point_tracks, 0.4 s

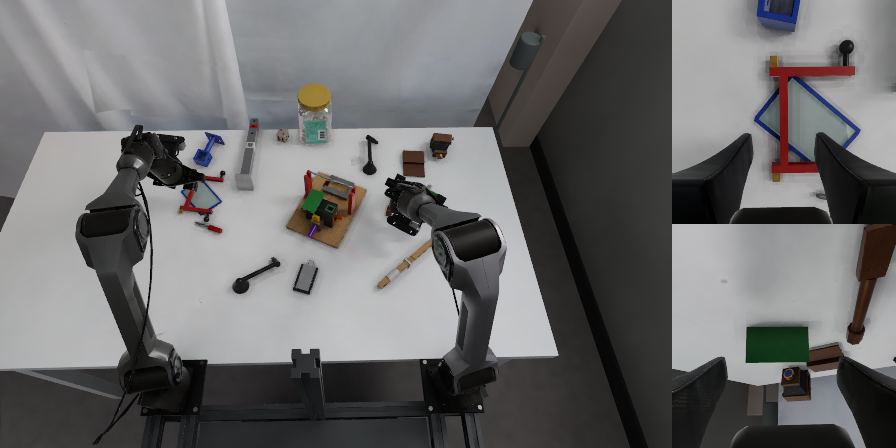R 222 -78 1078, 34 -12 93, -84 -48 25, 87. L -404 -104 1080, 4 27 96, 99 13 -8, 52. Camera 951, 1 -50 -87
0: (412.4, 197.2, 0.966)
1: (438.3, 203.9, 1.064)
2: (402.2, 185.4, 1.091)
10: (163.6, 166.2, 0.964)
11: (196.8, 186.3, 1.077)
12: (170.8, 183.0, 1.083)

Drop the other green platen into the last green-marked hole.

0: (412.1, 198.0, 0.969)
1: (438.8, 204.9, 1.066)
2: (402.6, 186.5, 1.094)
10: (163.6, 166.2, 0.964)
11: (196.8, 186.2, 1.077)
12: (170.8, 183.0, 1.083)
